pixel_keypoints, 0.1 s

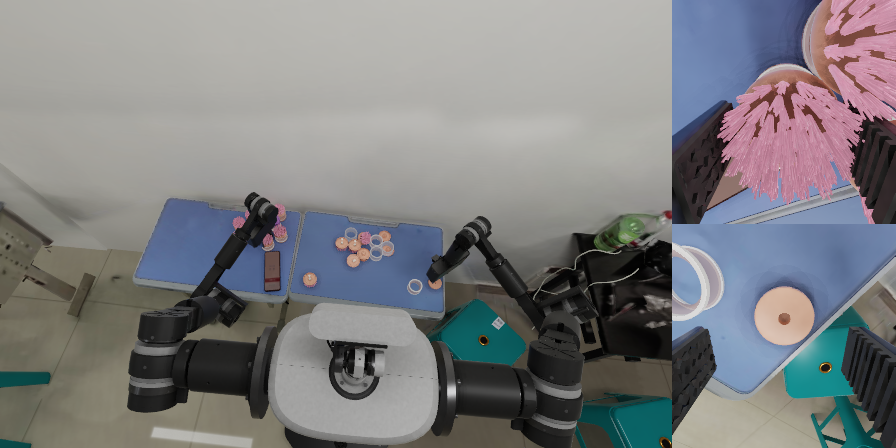R 382 189 1299, -2 50 87, 83 -47 29, 63. L -280 60 1397, -2 48 87, 50 -75 43, 49. Camera 1301, 1 -50 -87

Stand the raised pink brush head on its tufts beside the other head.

R612557501593587500612567502 L426501497434515495428531498
